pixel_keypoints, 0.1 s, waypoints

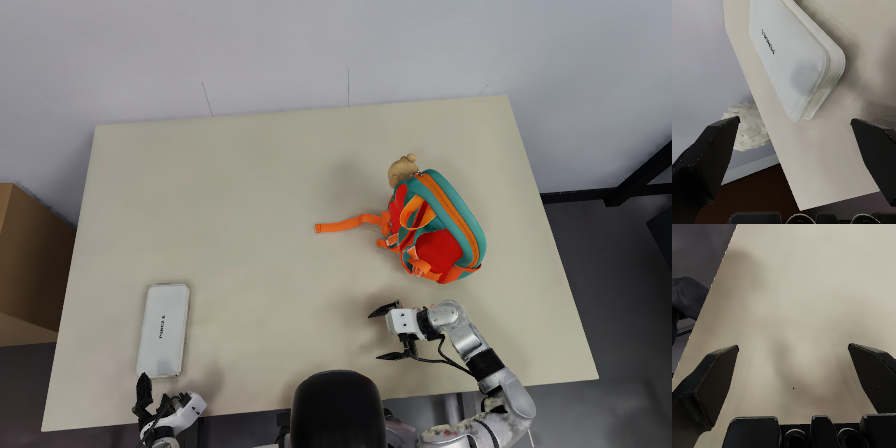R 90 243 945, -84 35 42, -16 -89 43, 81. L -369 337 895, -41 -52 75, 24 73 64, 80. Camera 1012, 0 -42 -91

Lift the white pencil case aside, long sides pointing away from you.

R592647500546704499537635499 L328833490332772492306735485
